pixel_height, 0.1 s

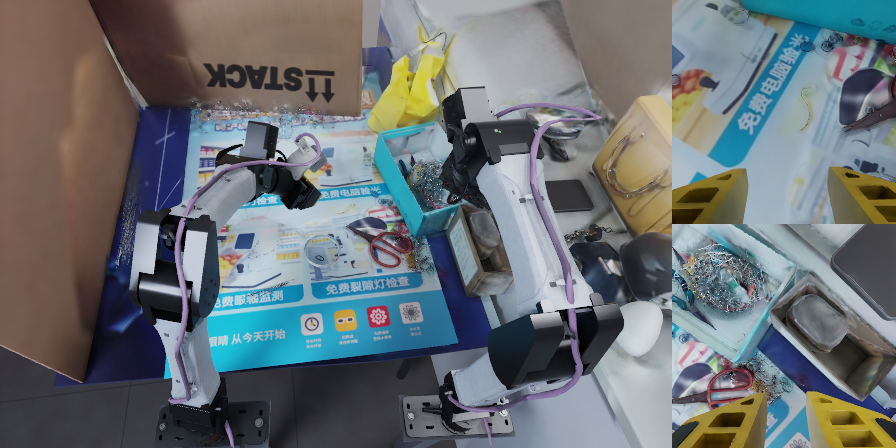R 252 567 460, 32 85 41, 79 0 -61, 20. L -53 710 575, 57 71 42, 60 -1 -80, 41. Camera 837, 1 83 56, 100 -1 0

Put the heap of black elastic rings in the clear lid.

R497184278506529492499 L326188120501515497501
